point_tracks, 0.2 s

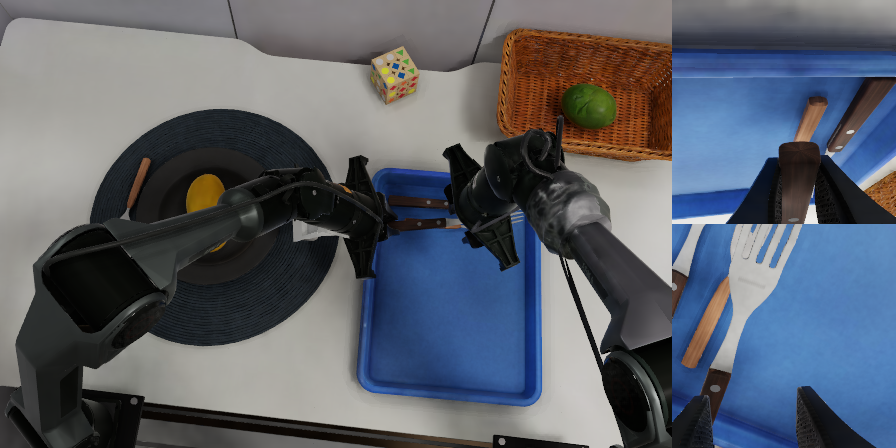R 172 -3 874, -7 27 96, 40 89 -22, 35. L 73 2 932, 56 16 81, -5 -97 23, 15. Camera 956, 0 -32 -95
0: (493.2, 193.7, 0.758)
1: (457.2, 203.7, 0.880)
2: (475.6, 240.6, 0.868)
10: (340.8, 210.3, 0.834)
11: (386.8, 213.5, 0.936)
12: (388.5, 237.8, 0.928)

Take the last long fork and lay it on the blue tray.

0: (489.8, 179.8, 0.762)
1: (454.8, 188.4, 0.884)
2: (460.5, 228.7, 0.870)
10: (347.5, 207.6, 0.829)
11: (396.1, 215.1, 0.927)
12: (397.4, 229.0, 0.922)
